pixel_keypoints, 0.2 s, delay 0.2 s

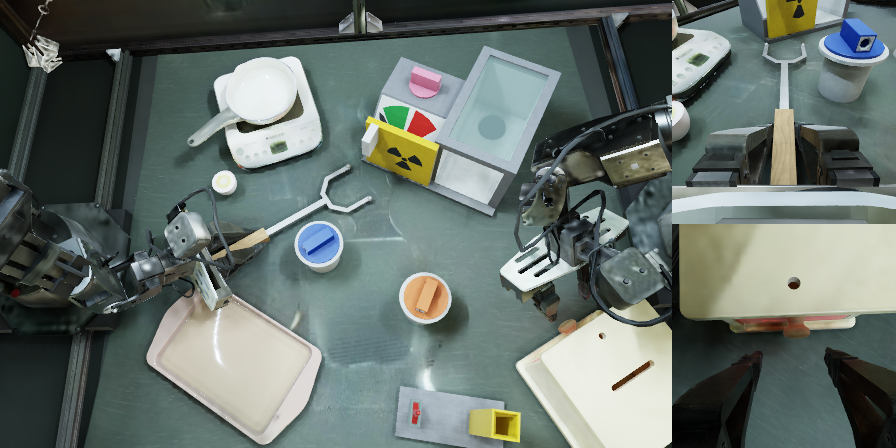R 291 99 629, 35 75 57, -86 49 -13, 47. L -125 25 771, 80 -29 53, 51 79 -33, 18. Camera 732, -7 -36 -93

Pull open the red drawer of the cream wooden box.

R720513500752596500707639499 L348563504425531503417511498
